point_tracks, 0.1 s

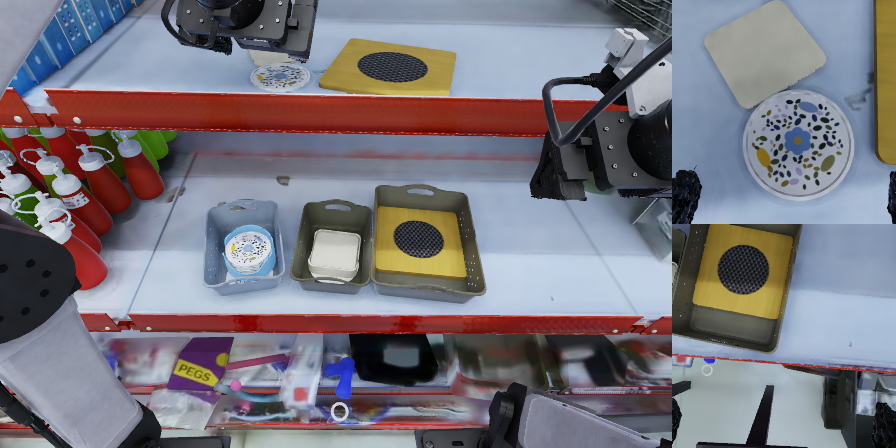R 257 -40 371, -5 24 97, 100 -1 5, 94. L -85 -210 423, 11 1 99, 98 16 -11, 94. Camera 548, 2 -68 -73
0: (703.9, 128.1, 0.255)
1: (529.8, 186.4, 0.368)
2: (635.2, 185.4, 0.374)
10: (221.3, -23.1, 0.304)
11: (311.4, 52.3, 0.417)
12: (219.1, 42.3, 0.430)

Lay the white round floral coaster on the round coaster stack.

10: (228.6, -14.0, 0.316)
11: (314.8, 61.0, 0.428)
12: (225.3, 50.3, 0.442)
